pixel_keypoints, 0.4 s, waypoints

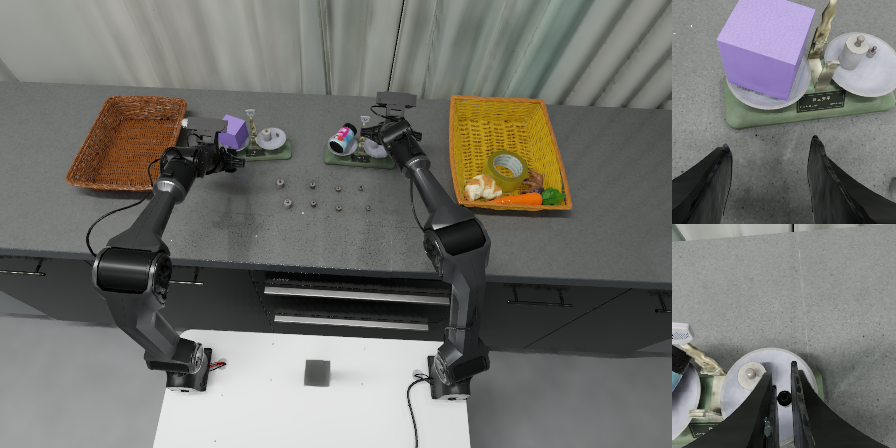R 133 -232 1025, 3 -25 97, 100 8 -1, 6. L -280 -167 991, 4 -25 97, 99 10 -2, 46. Camera 882, 2 -50 -86

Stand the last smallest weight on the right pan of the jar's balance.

R555368534547365530554366530 L371407500402402500374397500
